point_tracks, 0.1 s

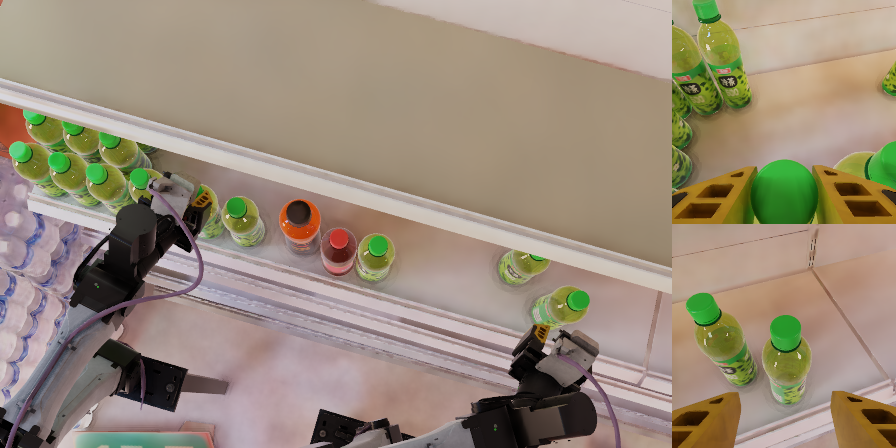R 343 181 1237, 48 -59 65, 83 55 -11, 50. L -231 -52 1324, 43 -64 64, 87 48 -11, 30. Camera 1495, 0 -22 -98
0: (535.2, 399.9, 1.159)
1: (540.7, 329.7, 1.241)
2: (579.8, 355.6, 1.233)
10: (152.3, 240.0, 1.248)
11: (207.6, 199.5, 1.321)
12: (181.8, 185.0, 1.327)

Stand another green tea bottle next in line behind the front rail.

0: (535.3, 399.9, 1.159)
1: (540.6, 329.7, 1.241)
2: (579.8, 355.6, 1.233)
10: (151.5, 238.3, 1.242)
11: (199.7, 191.2, 1.312)
12: (189.3, 185.3, 1.315)
